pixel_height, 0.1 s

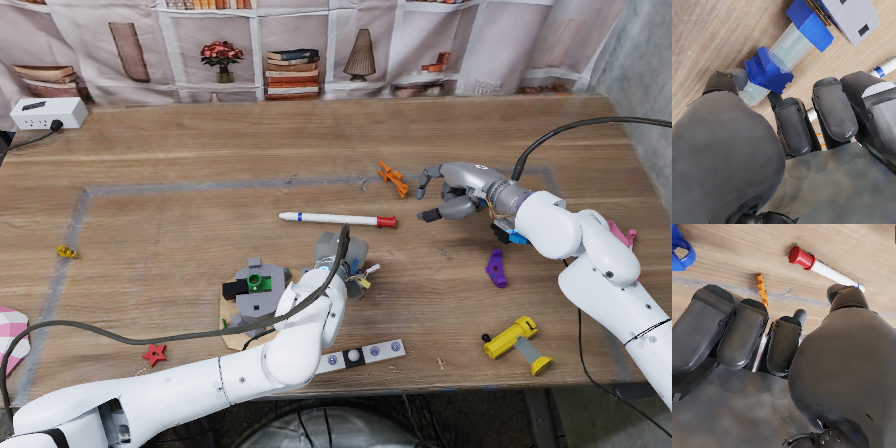R 157 740 553, -50 87 5, -9 0 -100, 32, tips -48 -143 233, -47 -184 234, -14 -138 140, 5 -143 133, 21 -150 124. L 38 845 453, -1 100 2, -11 -2 99, 22, tips -64 152 219, -64 184 220, -32 150 130, -10 154 129, 2 168 110. Camera 875, 0 82 57, 100 0 0

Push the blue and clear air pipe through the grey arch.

R422206135500500500503t500499500i500501500 L352282030501500499491t500500500m500500500
